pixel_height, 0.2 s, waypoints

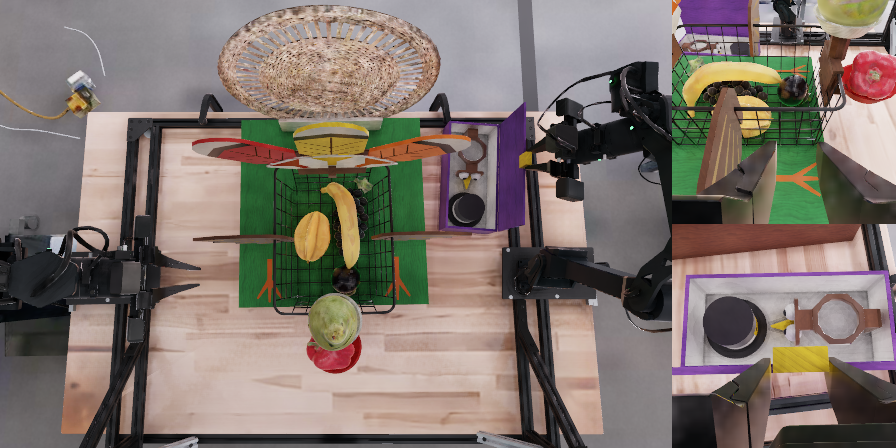R 387 725 225, -47 88 4, 8 0 100, 26. L -224 613 -2, 88 48 0, 0 0 -100, 19. Camera 920, 1 99 13, 100 -1 0

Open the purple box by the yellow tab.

R536160194500500501496 L192277307500500500499
